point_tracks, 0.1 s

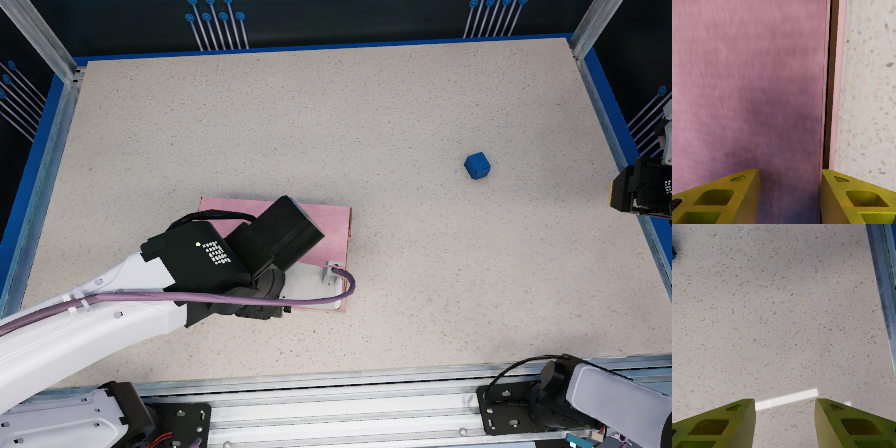R 411 -33 566, 8 10 99, 98 16 -10, 29. L -78 82 610, 16 15 98, -10 99 -14, 29. Camera 696, -1 -42 -91
0: (707.0, 182.7, 0.447)
1: (617.2, 197.5, 0.568)
2: (654.8, 203.0, 0.564)
10: (254.7, 278.0, 0.493)
11: (281.0, 296.6, 0.607)
12: (284.8, 263.4, 0.613)

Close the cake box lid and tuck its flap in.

0: (707.0, 182.7, 0.447)
1: (616.8, 197.4, 0.568)
2: (655.2, 203.1, 0.564)
10: (257.7, 274.0, 0.500)
11: (283.9, 290.4, 0.615)
12: (286.8, 258.4, 0.621)
